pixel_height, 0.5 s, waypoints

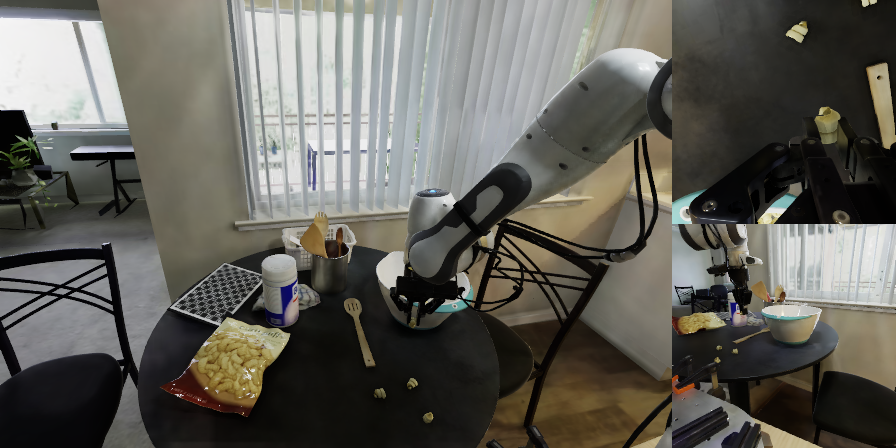R 207 564 649, 1 100 3, -99 1 14, 17. Camera 736, 1 42 91, 100 -2 0

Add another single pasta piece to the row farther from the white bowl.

R399395067497514501486
